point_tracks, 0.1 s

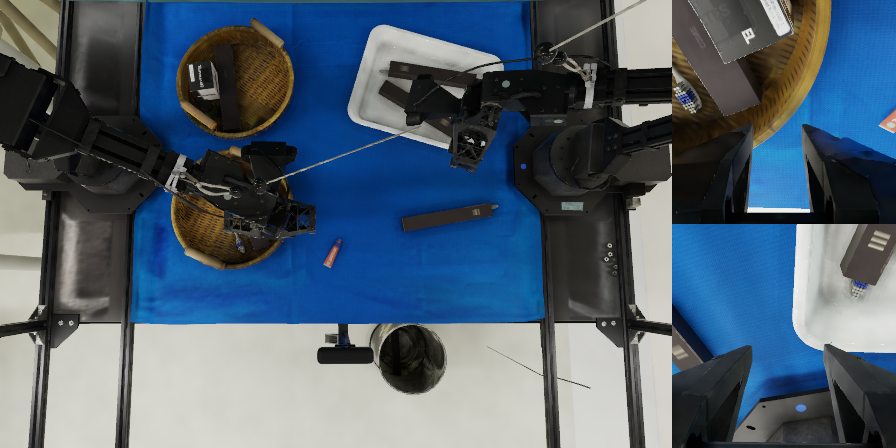R 240 -155 861, 7 16 99, 28 -95 13, 38. L -115 2 857, -3 11 99, 100 1 3, 25. Camera 958, 1 -12 -99
0: (480.7, 115.7, 0.742)
1: (461.8, 155.2, 0.857)
2: (469.3, 126.1, 0.864)
10: (266.4, 216.9, 0.737)
11: (286.3, 225.1, 0.857)
12: (261.7, 224.8, 0.856)

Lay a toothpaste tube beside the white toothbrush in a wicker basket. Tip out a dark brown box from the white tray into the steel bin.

0: (481.6, 99.8, 0.755)
1: (460.4, 139.6, 0.871)
2: (467.0, 110.4, 0.878)
10: (286.3, 222.5, 0.729)
11: (305.4, 231.6, 0.848)
12: (280.4, 229.1, 0.848)
